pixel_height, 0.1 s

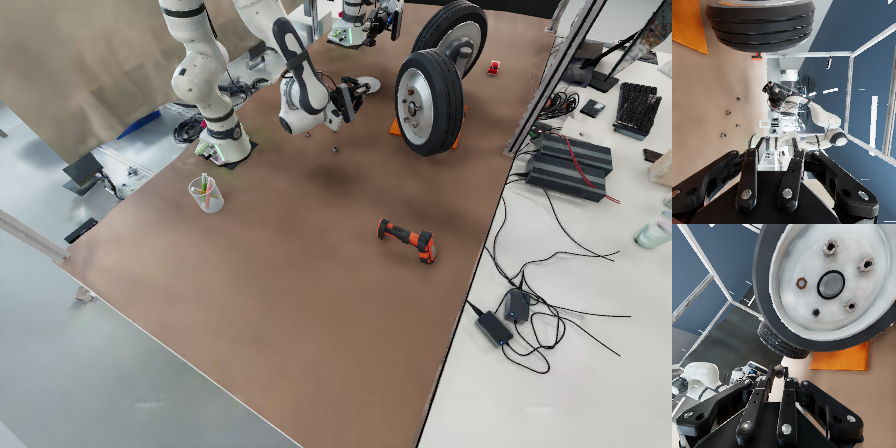R 94 647 1040, 78 3 62, 26 89 -37, 20. L 107 600 1330, -47 0 -88, 1 -100 0, 46. Camera 863, -2 83 56, 100 2 0

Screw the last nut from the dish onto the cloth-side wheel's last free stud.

R372095211494510491480 L365037263500500500501
